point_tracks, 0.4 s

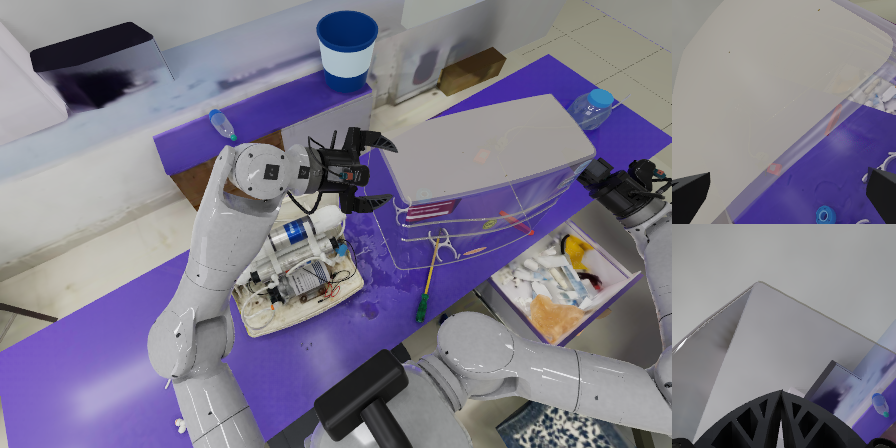R 492 -142 690, -65 -72 23, 31 2 95, 0. L 101 -96 620, 86 -5 51, -8 97 23, 90. Camera 1018, 0 -46 -89
0: (615.9, 196.6, 0.663)
1: (569.6, 155.9, 0.681)
2: (566.1, 157.9, 0.700)
10: (335.0, 171.8, 0.559)
11: (385.9, 202.0, 0.633)
12: (392.6, 143.9, 0.607)

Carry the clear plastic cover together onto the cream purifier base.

0: (598.1, 191.3, 0.631)
1: (545.8, 154.7, 0.640)
2: (542.1, 156.1, 0.660)
10: (299.4, 186.7, 0.501)
11: (360.7, 215.0, 0.575)
12: (359.8, 153.0, 0.561)
